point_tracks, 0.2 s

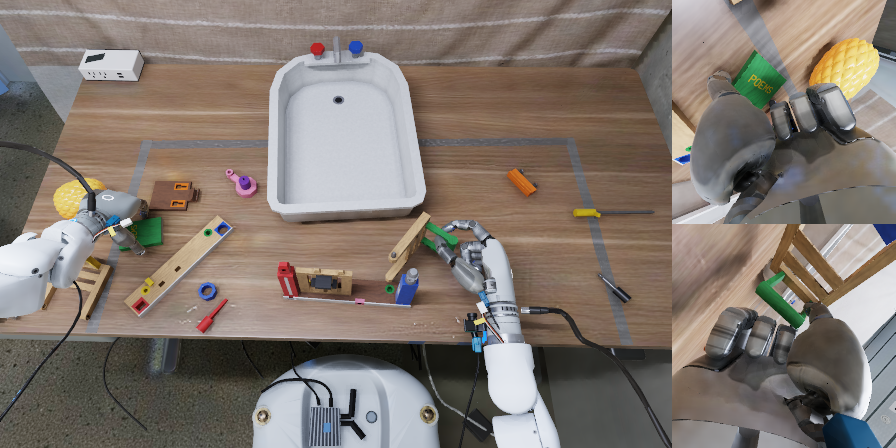R 193 18 795, -74 -42 52, -65 67 -37, 10, tips -44 -152 230, -43 -168 230, -20 -142 134, 1 -143 131, 21 -149 123. L -423 23 930, -23 49 84, -19 -87 45, 75, tips -75 124 220, -76 214 220, -32 149 122, -11 150 120, 9 156 112. Camera 845, -1 -46 -89
0: (503.1, 264.7, 0.732)
1: (446.0, 228.1, 0.800)
2: (436.9, 239.1, 0.789)
3: (-0.044, -0.152, 0.230)
4: (-0.043, -0.168, 0.230)
5: (-0.020, -0.142, 0.134)
6: (0.001, -0.143, 0.131)
7: (0.021, -0.149, 0.123)
10: (128.9, 205.2, 0.829)
11: (138.5, 215.6, 0.952)
12: (137.8, 254.8, 0.908)
13: (-0.075, 0.124, 0.220)
14: (-0.076, 0.214, 0.220)
15: (-0.032, 0.149, 0.122)
16: (-0.011, 0.150, 0.120)
17: (0.009, 0.156, 0.112)

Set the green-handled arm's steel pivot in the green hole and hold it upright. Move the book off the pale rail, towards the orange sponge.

0: (503.2, 264.6, 0.732)
1: (444.6, 229.8, 0.798)
2: (438.5, 237.2, 0.791)
10: (127.3, 200.7, 0.815)
11: (137.3, 211.5, 0.938)
12: (136.5, 252.1, 0.893)
